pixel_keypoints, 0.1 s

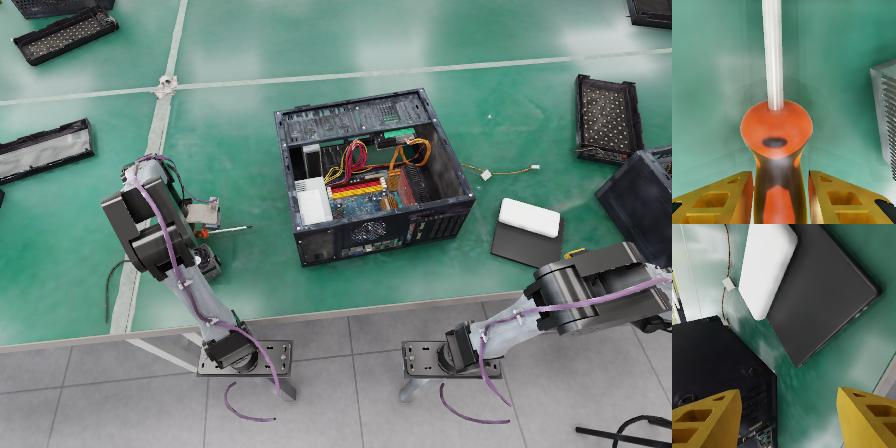R 510 96 817, -21 -37 91, 17 90 41, 48. L -377 30 969, 5 58 82, 15 80 -58, 25. Camera 876, -3 -50 -86

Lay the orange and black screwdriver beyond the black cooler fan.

R781611500733543498731587502 L337471504356514518356504501
